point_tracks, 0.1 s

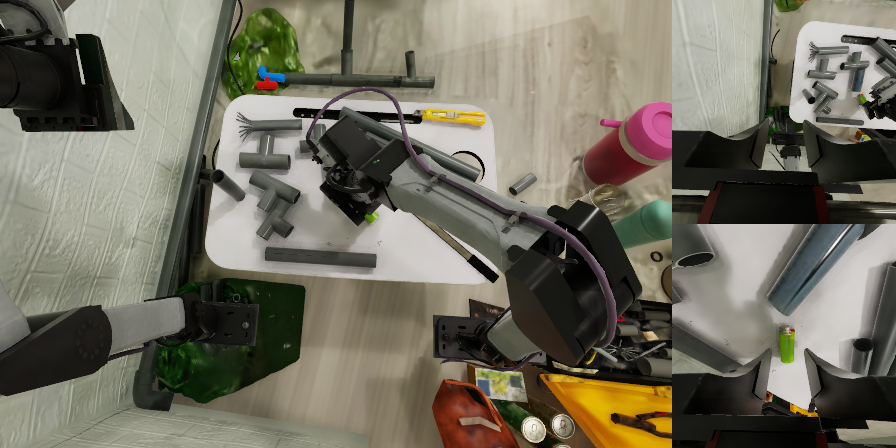R 54 -40 707, -17 2 99, 70 -70 14, 52. L -307 -138 460, 4 -27 96, 100 1 -4, 54. Camera 712, -3 -22 -98
0: (379.8, 198.6, 0.589)
1: (350.2, 216.5, 0.702)
2: (374.5, 192.0, 0.712)
10: (21.5, 116.6, 0.344)
11: (131.7, 119.6, 0.458)
12: (77.3, 119.4, 0.461)

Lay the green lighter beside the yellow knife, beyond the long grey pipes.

0: (381.2, 201.8, 0.598)
1: (352.6, 219.9, 0.712)
2: (376.2, 195.7, 0.722)
10: (21.5, 116.6, 0.344)
11: (132.0, 119.6, 0.458)
12: (77.0, 119.4, 0.461)
